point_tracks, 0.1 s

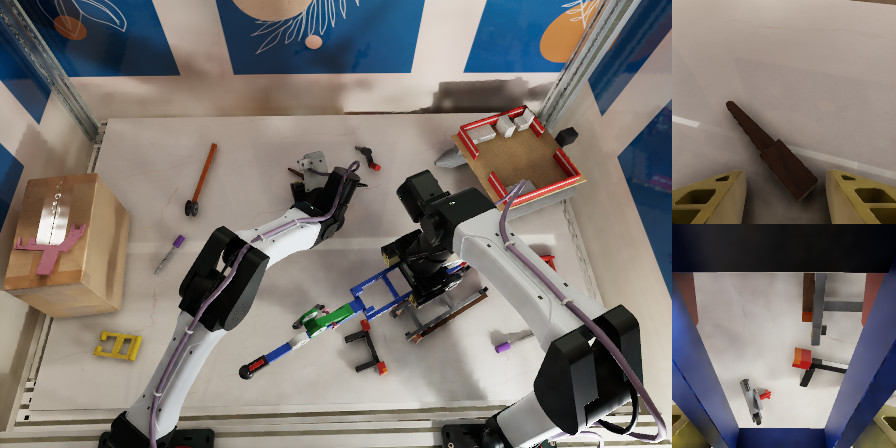R 121 102 829, -24 50 83, 49 80 -34, 64. L -61 -98 1069, -27 -49 83, 95 -26 16, 39. Camera 905, 0 -48 -88
0: (430.3, 250.6, 0.728)
1: (390.6, 261.0, 0.843)
2: (415.8, 300.2, 0.814)
10: (322.4, 205.1, 0.970)
11: (322.0, 178.8, 1.074)
12: (297.6, 185.1, 1.065)

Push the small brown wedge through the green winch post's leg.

0: (430.3, 250.6, 0.728)
1: (396.6, 270.4, 0.836)
2: (409.5, 290.3, 0.821)
10: (321.5, 201.5, 0.975)
11: (322.4, 175.4, 1.079)
12: (298.0, 181.5, 1.071)
